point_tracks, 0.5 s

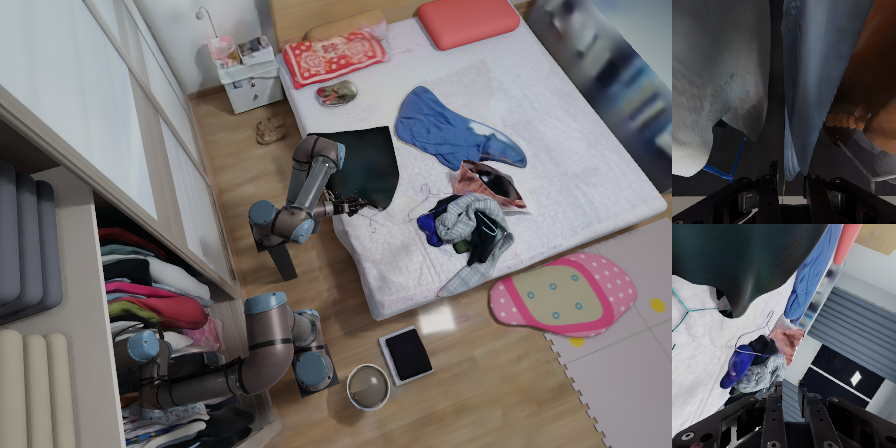R 145 -106 1927, 96 -15 24, 3 -80 -61, 21. L -802 436 997, -94 35 -6, 35 87 -36, 26. Camera 1977, 0 -38 -93
0: (341.8, 206.8, 1.898)
1: (363.6, 206.7, 1.939)
2: (364.2, 200.2, 1.914)
10: (81.1, 369.8, 1.005)
11: (37.9, 395.3, 0.989)
12: (37.0, 377.7, 1.006)

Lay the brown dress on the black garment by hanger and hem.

0: (341.8, 206.8, 1.897)
1: (363.6, 206.8, 1.939)
2: (364.2, 200.2, 1.914)
10: (124.3, 354.7, 1.015)
11: (82.9, 379.7, 1.001)
12: (81.2, 362.6, 1.018)
